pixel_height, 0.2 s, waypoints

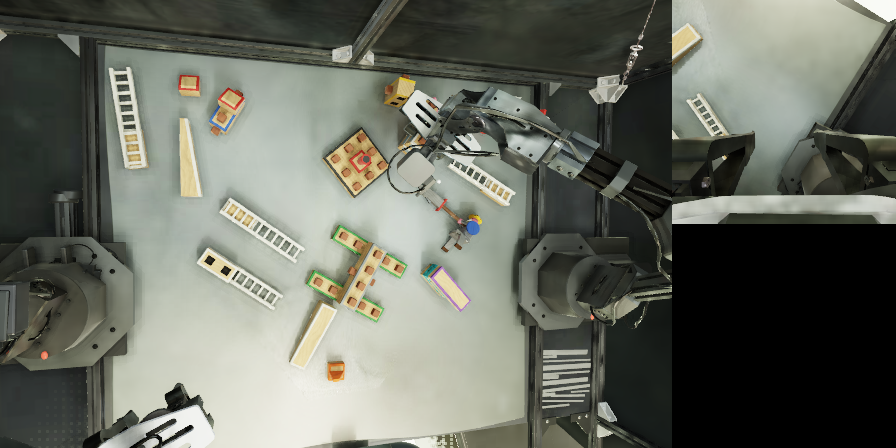R 331 685 140, 0 100 0, 80 0 -60, 31. L -104 516 -243, 1 100 -4, -89 -1 -45, 53. Camera 711, 24 97 -4, 97 -24 0

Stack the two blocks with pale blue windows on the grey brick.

R420137048501500501469 L157404195500500500501
